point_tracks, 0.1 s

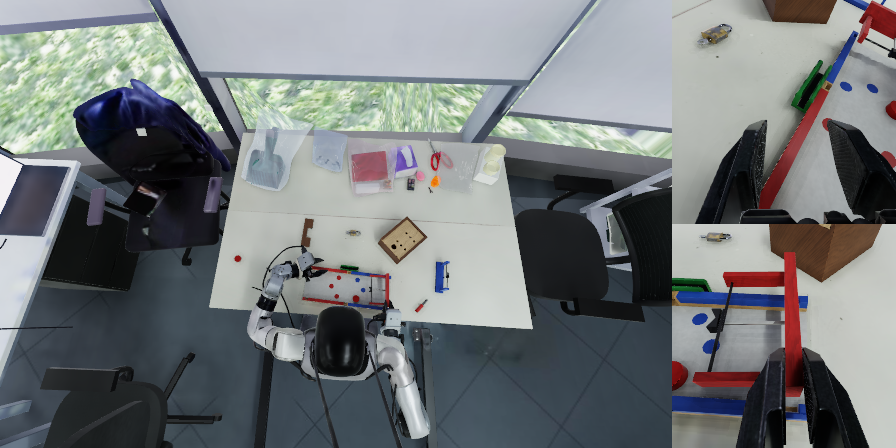R 188 285 1018, 5 -71 71, 100 5 -1, 10. L -49 158 1063, 86 -8 50, 36 79 -49, 41. Camera 1122, 1 -32 -95
0: (390.8, 335.4, 0.934)
1: (383.6, 302.5, 1.019)
2: (391.9, 302.9, 1.018)
10: (293.3, 271.1, 1.003)
11: (325.8, 272.9, 1.048)
12: (320.3, 259.0, 1.078)

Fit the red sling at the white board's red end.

0: (396.2, 331.8, 0.934)
1: (386.2, 298.1, 1.009)
2: (391.8, 297.6, 1.009)
10: (291.5, 270.3, 0.997)
11: (322.9, 272.5, 1.051)
12: (319.4, 259.2, 1.069)
